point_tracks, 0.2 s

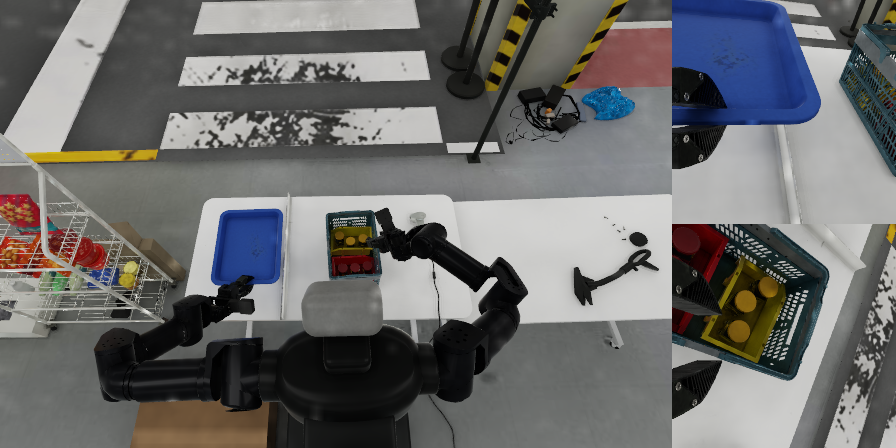R 153 51 1414, -21 -7 98, 90 -40 16, 45. L -328 217 1402, 30 -26 92, 4 97 26, 15. Camera 1489, -2 -49 -87
0: (386.5, 240.8, 1.297)
1: (368.3, 240.7, 1.409)
2: (383.2, 233.9, 1.420)
10: (232.7, 294.6, 1.292)
11: (250.7, 285.1, 1.407)
12: (249.8, 276.7, 1.398)

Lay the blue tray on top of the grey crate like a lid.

0: (405.8, 237.2, 1.271)
1: (384.7, 242.8, 1.378)
2: (397.5, 232.7, 1.395)
10: (246.7, 290.0, 1.259)
11: (263.9, 278.6, 1.371)
12: (263.4, 273.7, 1.366)
